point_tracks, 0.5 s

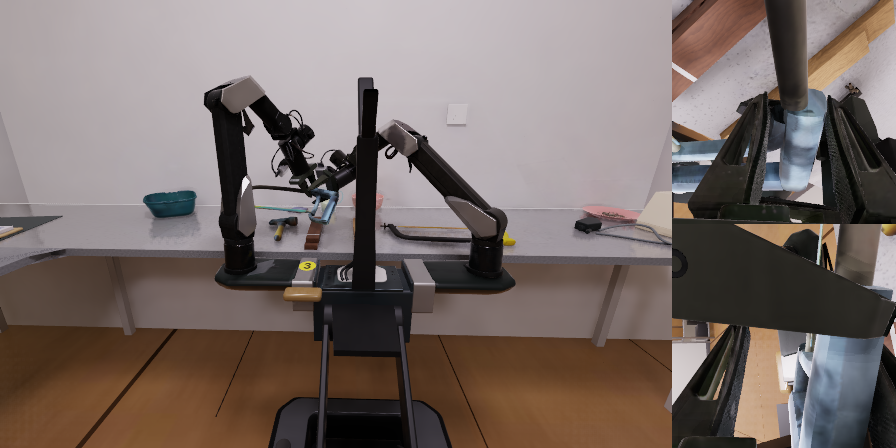R -74 -98 1036, -79 52 -31, 17 68 72, 53. L -83 -116 1066, 37 72 59, 48 -69 55, 30. Camera 389, 0 -95 -31
0: (342.2, 177.5, 1.074)
1: (311.5, 186.3, 1.010)
2: (316.3, 202.6, 1.063)
10: (296.6, 160.8, 0.996)
11: (315.7, 185.6, 1.080)
12: (308.2, 194.8, 1.053)

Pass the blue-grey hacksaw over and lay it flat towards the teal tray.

0: (346.7, 176.6, 1.080)
1: (316.5, 185.5, 1.017)
2: (321.5, 202.0, 1.069)
10: (296.3, 160.0, 0.994)
11: (313.6, 187.1, 1.071)
12: (310.6, 190.9, 1.061)
